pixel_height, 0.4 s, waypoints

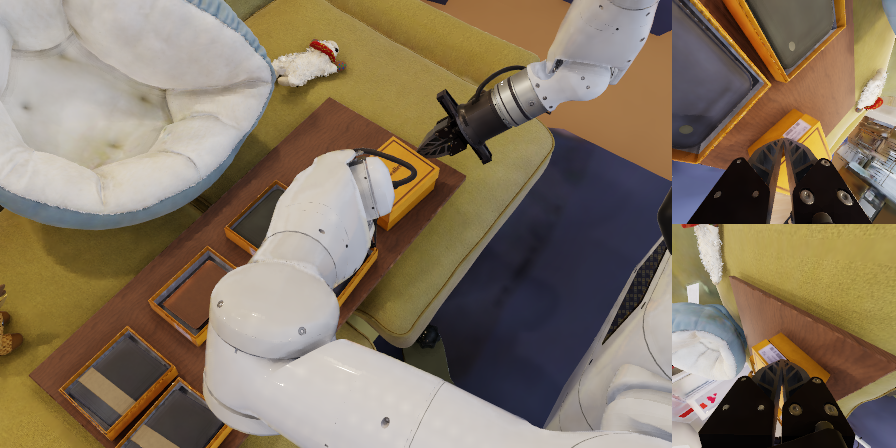R 148 901 747, -77 63 -4, 60 71 -37, 0. L 47 901 642, 11 82 56, -24 -53 82, 0. Camera 974, 0 83 55, 100 0 0

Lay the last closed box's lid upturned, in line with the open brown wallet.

R419146093475514500500 L368193095499477478500
